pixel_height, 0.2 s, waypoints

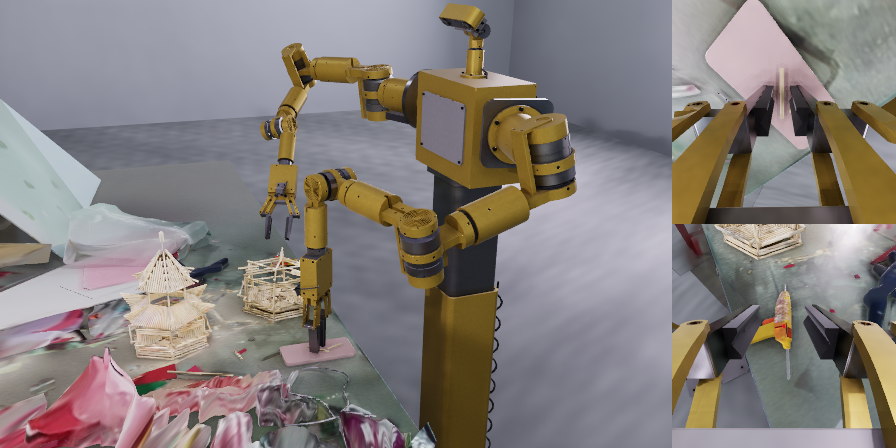R -173 780 2038, -7 74 -67, -99 0 10, 47. L -43 841 1502, 0 100 0, 42 0 91, 17. Camera 869, 0 34 94, 100 0 0

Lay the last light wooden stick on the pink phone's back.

R277235089501500500502 L318343028500500500501
